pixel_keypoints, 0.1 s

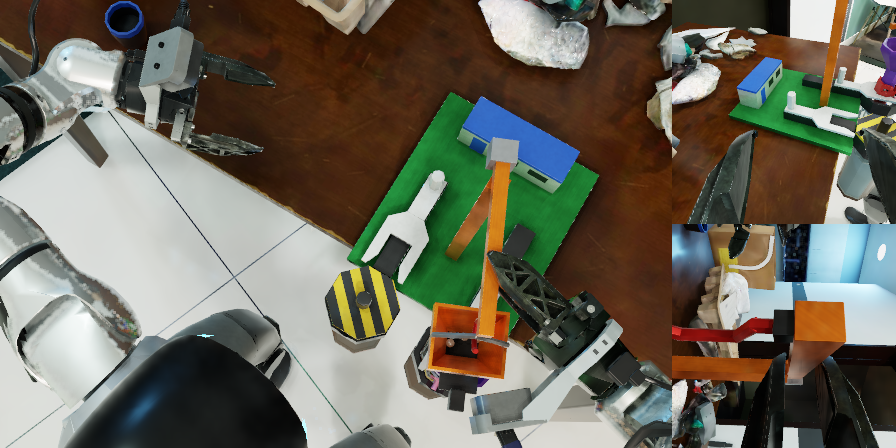R 131 31 696, -68 -71 18, -1 -24 -97, 14. L -77 -108 849, 97 21 13, -17 95 -24, 64. Camera 987, 0 -24 -97

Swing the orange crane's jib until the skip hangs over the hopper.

R768729497653577524669551469 L303296500
